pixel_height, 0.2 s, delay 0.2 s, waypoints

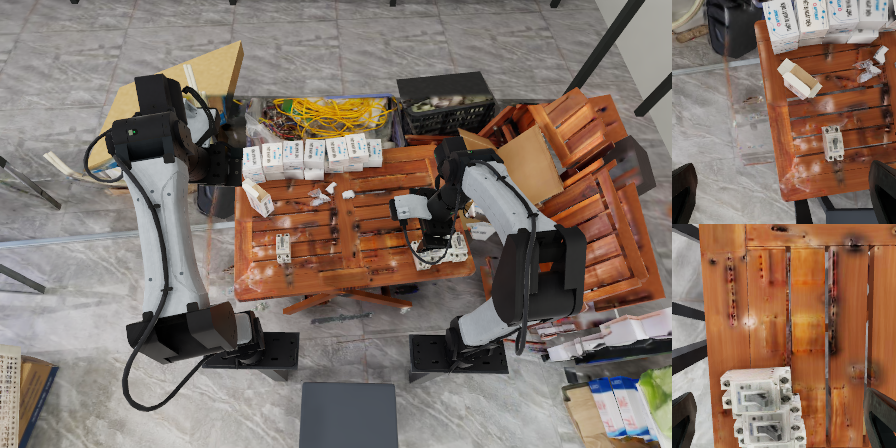R 182 774 387, -33 94 -5, -12 1 99, 97. L -234 580 411, 0 90 44, 100 1 -2, 98. Camera 883, 0 89 46, 100 0 0

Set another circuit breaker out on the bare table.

R424238090501494500501 L212172304
